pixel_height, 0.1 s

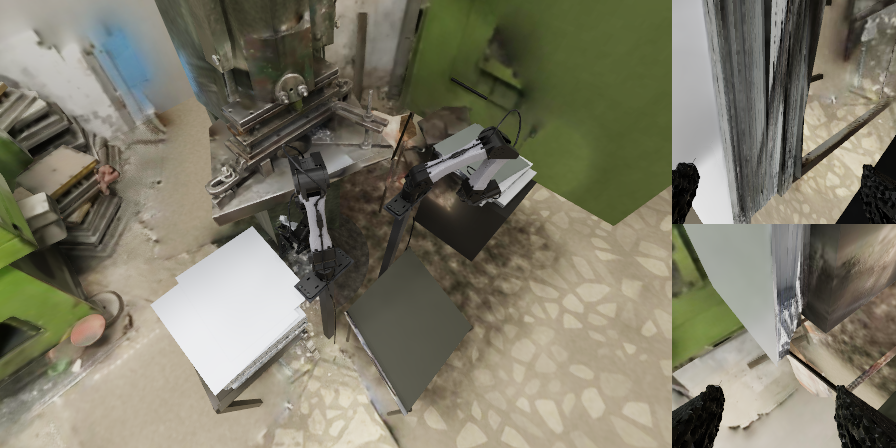R 615 1168 957, 18 50 85, -52 78 -35, 63. L -169 1072 545, -49 72 -49, 52 69 50, 94. Camera 1358, 0 85 53, 100 0 0

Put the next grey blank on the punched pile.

R467184191500500500501 L287255292477500522492
